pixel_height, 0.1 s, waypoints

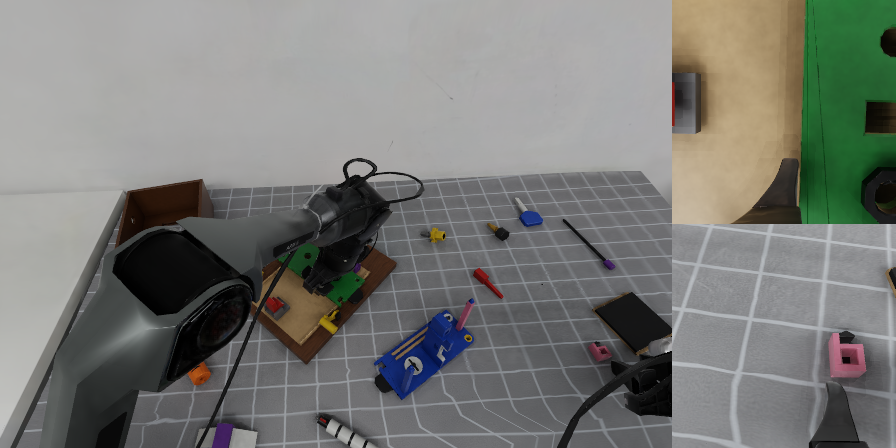R 409 551 199, -13 71 69, 98 0 19, 38. L -27 556 369, -19 97 17, 66 0 75, 67. Camera 597, -2 75 66, 100 3 0

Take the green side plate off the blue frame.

R634367046500500500499 L331276035499500500459
